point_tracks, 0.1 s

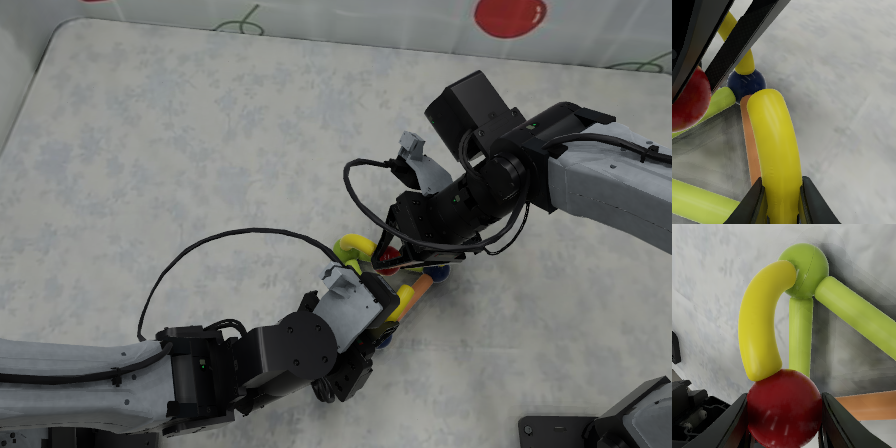R 65 40 623, -58 49 65, 77 6 64, 35. L 53 111 612, 75 -18 64, 58 65 -50, 16. Camera 678, -1 -41 -91
0: (469.1, 205.5, 0.545)
1: (374.9, 257.9, 0.606)
2: (408.0, 258.9, 0.641)
10: (298.8, 357.6, 0.536)
11: (392.9, 334.2, 0.603)
12: (373.1, 310.6, 0.621)

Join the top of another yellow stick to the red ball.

0: (468.8, 204.0, 0.543)
1: (378.3, 256.6, 0.608)
2: (404.9, 257.6, 0.635)
10: (296.8, 361.4, 0.532)
11: (385.2, 322.2, 0.603)
12: (372.3, 309.7, 0.614)
